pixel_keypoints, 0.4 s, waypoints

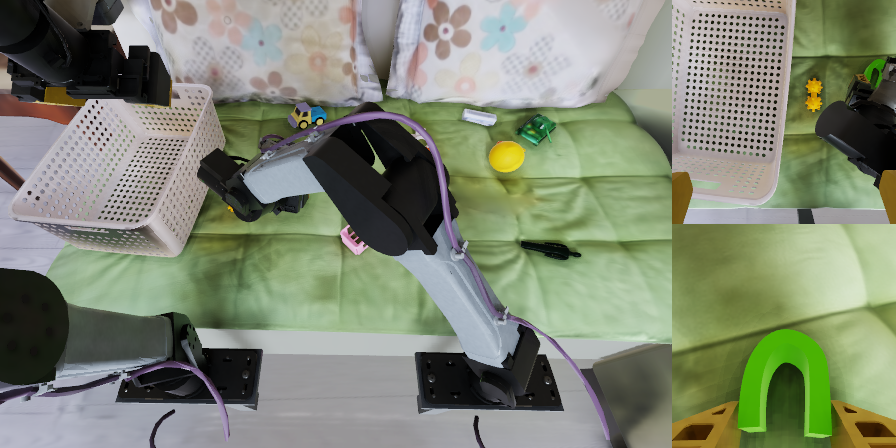R -96 -85 708, 27 -30 92, 96 19 -22, 39. L -272 -158 406, -1 9 100, 100 2 1, 92. Camera 570, 0 -55 -83

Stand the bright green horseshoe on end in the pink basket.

R441418370468439392477441399 L195214500330312500236310500
